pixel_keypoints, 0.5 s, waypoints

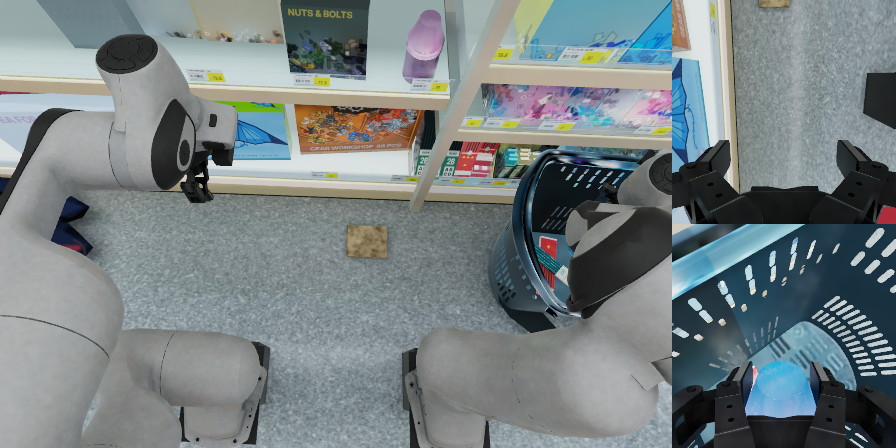R 632 -32 946, 38 13 92, 71 59 -38, 46. L -233 -92 803, 2 32 95, -3 95 -31, 85. Camera 1114, 1 -34 -94

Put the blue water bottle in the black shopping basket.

R801497601786506579795517595
